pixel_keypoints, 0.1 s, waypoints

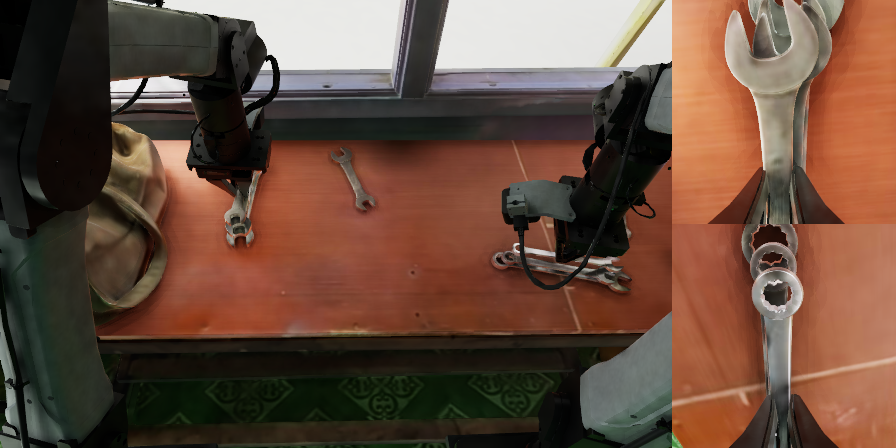R 299 37 620, -1 60 80, 19 -78 59, 8. L -140 -52 688, -1 55 84, 100 4 -1, 13. Camera 554, 2 -60 -80

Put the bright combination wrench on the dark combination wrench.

R768461506725559507724541500 L393357482415444486401444487
